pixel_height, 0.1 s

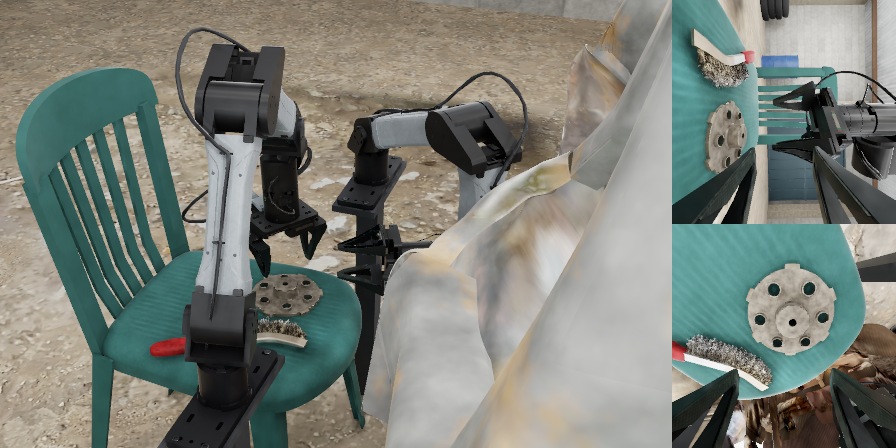R -84 800 1188, 3 100 -1, 83 -2 56, 82. L 16 795 1178, -100 0 -8, 0 -100 0, 53. Camera 1296, 0 52 85, 100 0 0

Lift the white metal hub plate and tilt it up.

R283258490501491503499 L346262501500500500499
